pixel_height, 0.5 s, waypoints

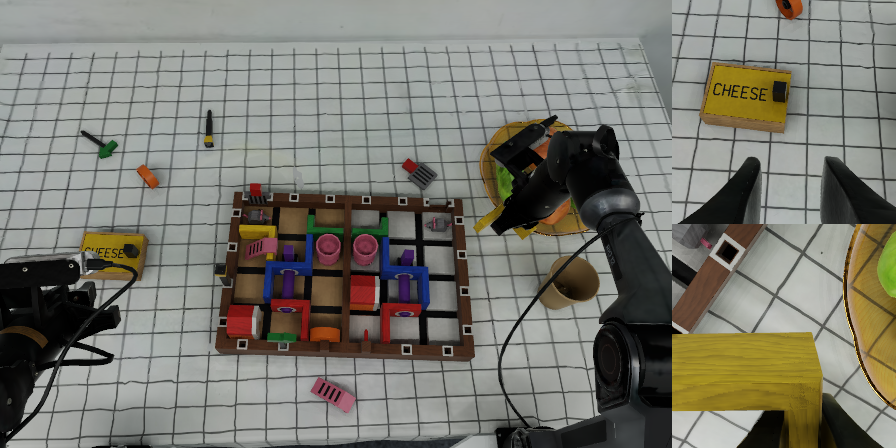R 295 730 353, 1 99 12, 81 -8 59, 12. L -311 631 194, -5 74 67, 100 0 8, 24. Camera 866, 2 91 42, 100 -2 0

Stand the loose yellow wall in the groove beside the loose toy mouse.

R465214132494425495488 L077294235500500500499
